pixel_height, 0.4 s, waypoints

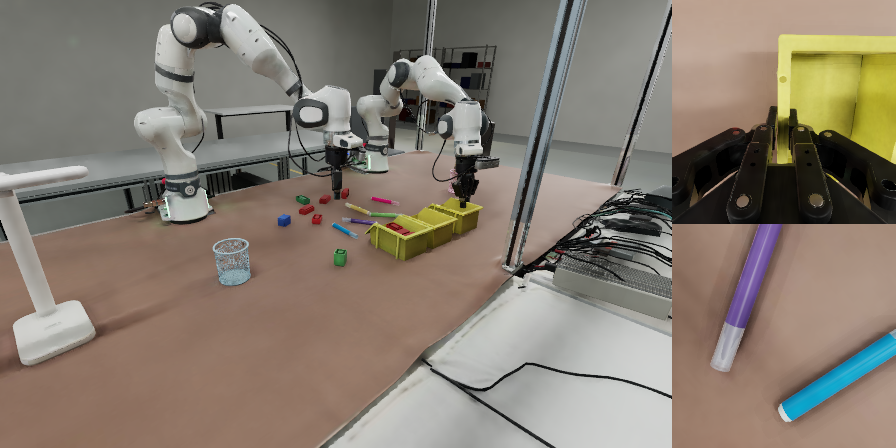R 0 388 1152, -1 100 1, 8 1 -100, 85. L 465 433 1186, 4 99 -16, -79 -7 -61, 10. Camera 505, 0 40 92, 100 0 0

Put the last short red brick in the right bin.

R315192118499525498500 L464204072500500500490
